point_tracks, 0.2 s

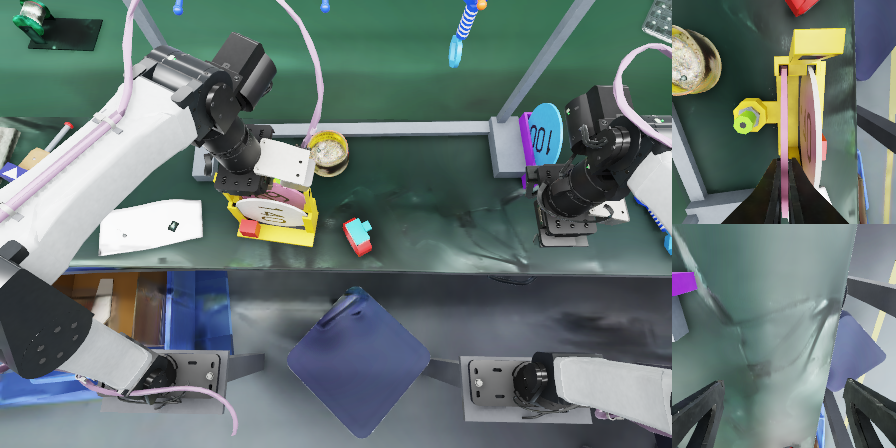R 327 -10 621, 2 29 96, 1 96 -29, 75. L -111 -66 609, 19 32 93, -16 94 -29, 4. Camera 715, -2 -30 -95
0: (580.3, 189.5, 0.507)
1: (532.1, 190.3, 0.635)
2: (541.9, 246.1, 0.607)
10: (232.8, 144.2, 0.498)
11: (264.6, 189.5, 0.606)
12: (267.8, 175.8, 0.613)

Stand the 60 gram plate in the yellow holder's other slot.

0: (580.3, 189.4, 0.507)
1: (532.1, 190.1, 0.635)
2: (541.8, 246.0, 0.607)
10: (236.3, 148.3, 0.513)
11: (266.3, 191.3, 0.621)
12: (268.8, 180.1, 0.627)
